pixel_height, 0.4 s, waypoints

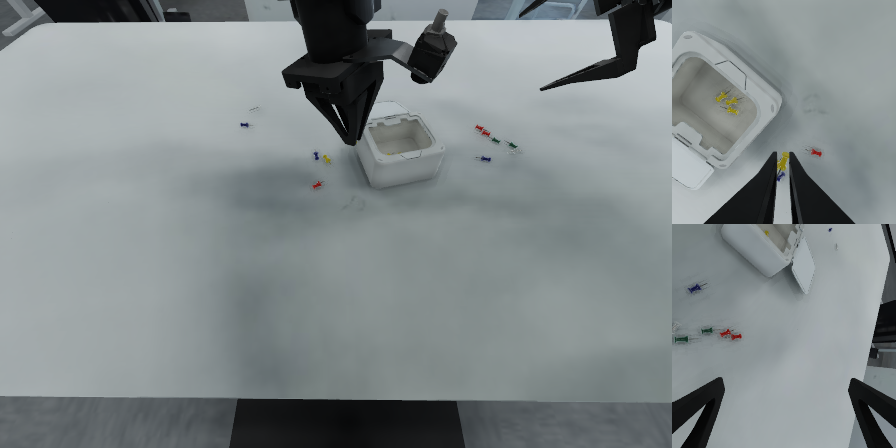R 282 177 388, -74 66 14, -46 -64 61, 99. L 18 208 254, 18 98 -12, -57 0 -82, 9. Base. Camera 288, -1 86 51, 100 1 0

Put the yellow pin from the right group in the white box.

R540049111500500500501 L383121082499469500491 B500500500
